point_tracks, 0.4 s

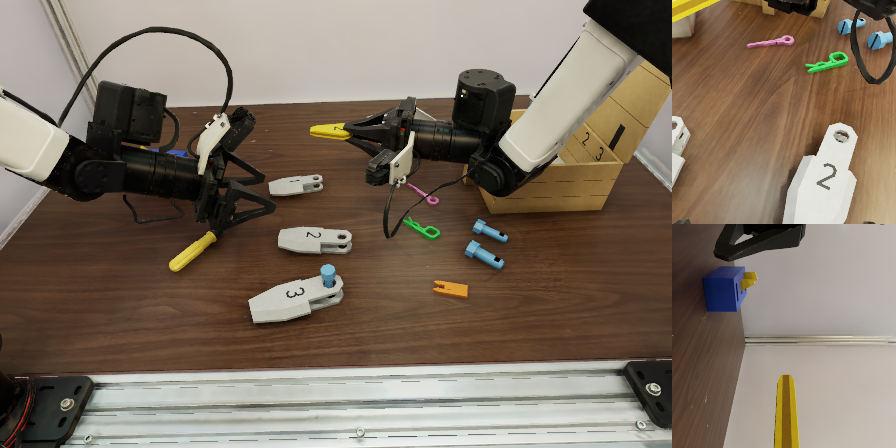R 25 -138 639, -97 -14 20, -3 -74 -67, 10. L -108 -46 603, 86 12 49, 33 61 -72, 71. Camera 454, -3 -75 -66
0: (433.3, 140.2, 0.615)
1: (352.5, 140.8, 0.649)
2: (352.5, 123.4, 0.629)
10: (171.6, 176.5, 0.544)
11: (266.9, 209.9, 0.570)
12: (254.4, 174.8, 0.636)

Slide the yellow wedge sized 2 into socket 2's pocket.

0: (433.0, 141.8, 0.616)
1: (352.6, 140.3, 0.648)
2: (352.4, 128.5, 0.635)
10: (168.5, 192.3, 0.546)
11: (260.1, 233.1, 0.576)
12: (250.0, 194.8, 0.642)
